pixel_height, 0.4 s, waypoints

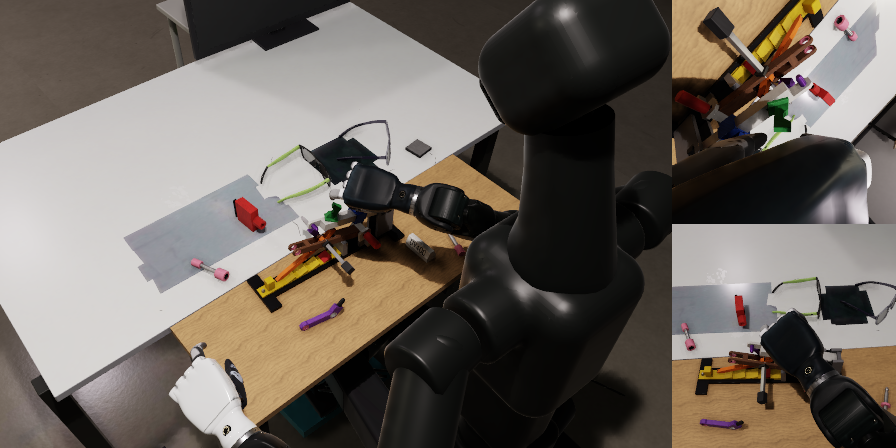R 12 886 871, -52 79 33, -84 -55 -1, 32, tips -31 83 170, -32 136 177, -33 99 117, -52 101 114, -69 103 109. L -191 890 533, -13 48 86, -73 -64 25, 39, tips -8 83 174, -7 140 185, 6 98 122, 25 101 123, 44 103 122. Camera 1054, 0 74 68, 100 0 0

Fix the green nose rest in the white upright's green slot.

R336208147500502499506t500500500i500500500m500500500 L215355164500500500503t500500500i500500500
